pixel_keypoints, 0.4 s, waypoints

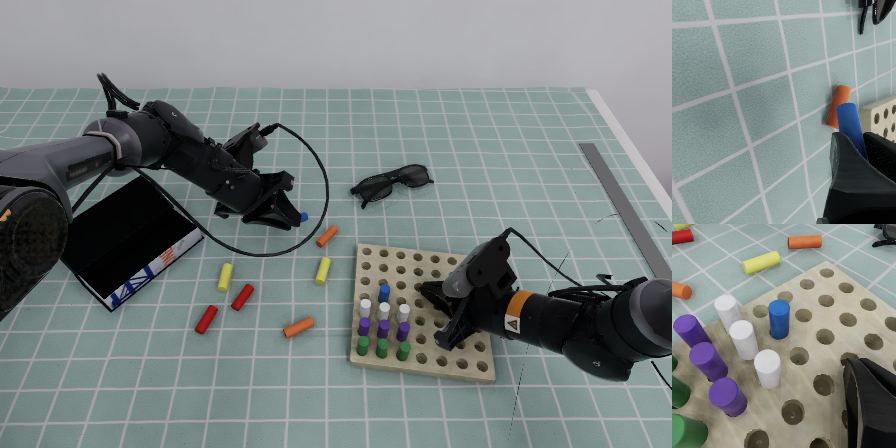R 131 93 608, -62 -10 78, 69 -55 47, 0. L -69 -8 645, 65 44 62, 75 -25 -61, 12. Camera 554, 2 -63 -78

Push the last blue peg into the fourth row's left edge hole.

R674635501590611503598597503 L403434458472497471461507453
